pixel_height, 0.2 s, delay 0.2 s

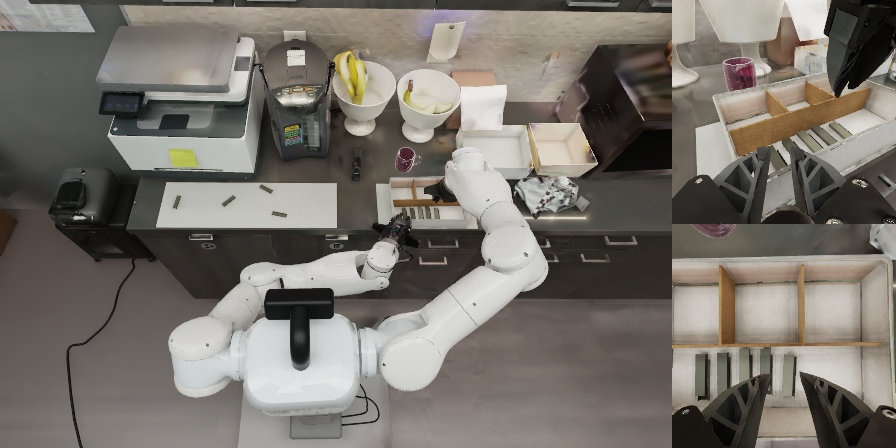R 355 1084 681, -1 97 25, 100 0 3, 22. L 235 1099 622, 42 36 83, 89 1 -45, 15. Camera 1167, 2 88 48, 100 -2 0

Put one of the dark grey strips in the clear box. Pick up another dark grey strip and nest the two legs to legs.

R430198103501499500499 L391214083501499499501
